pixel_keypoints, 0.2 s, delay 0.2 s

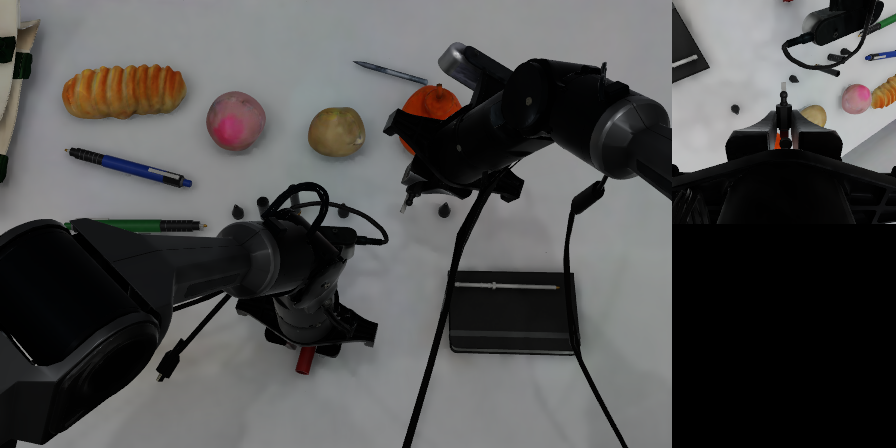R 87 -49 795, -37 22 90, -86 -45 -24, 14. L -28 128 857, 2 46 89, -97 -22 13, 27. Camera 841, -3 -44 -90

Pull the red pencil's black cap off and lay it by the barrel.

R648373500592435498577422502 L454569460434631465493641466
